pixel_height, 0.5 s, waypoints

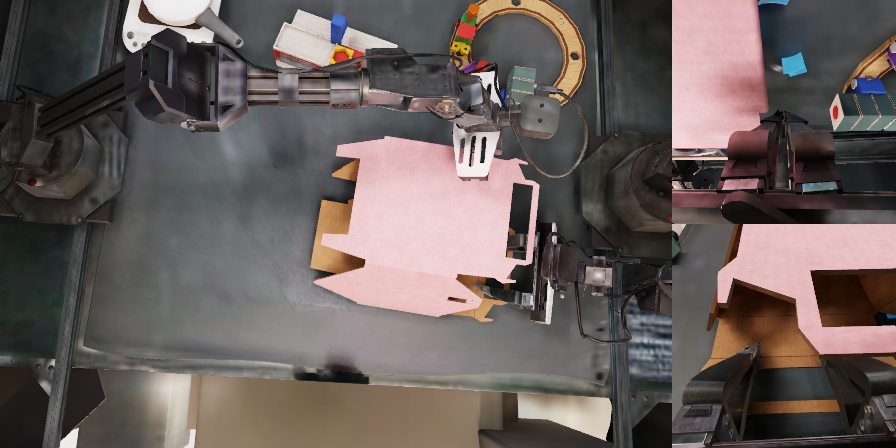R 243 912 113, -91 40 13, 15 2 99, 51. L 250 838 287, 53 84 -7, 14 -1 99, 0. Camera 928, 1 98 20, 100 -1 0

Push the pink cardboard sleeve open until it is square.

R483267010501501497499 L494180097500504501500
